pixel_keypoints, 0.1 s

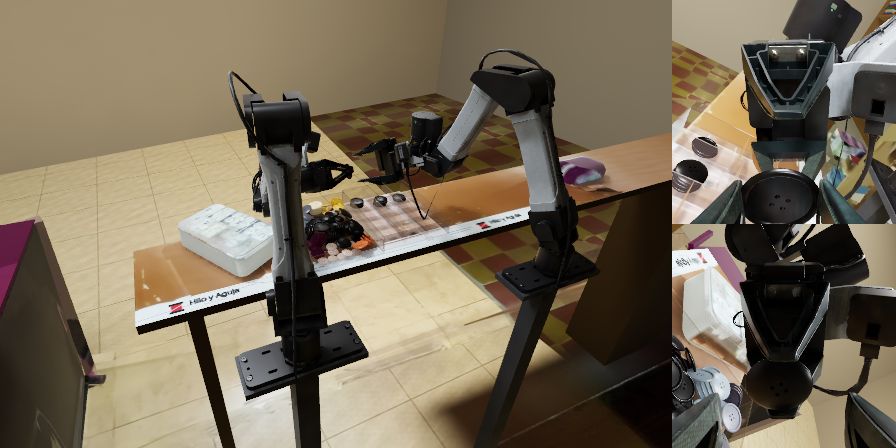R 59 -132 973, -90 25 -36, -23 -97 -10, 58. L 19 -122 962, 90 -24 37, 39 1 -92, 35. Camera 578, 0 -84 -55

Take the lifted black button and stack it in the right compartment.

R564403496525444497516391497 L460437500512419505504423495
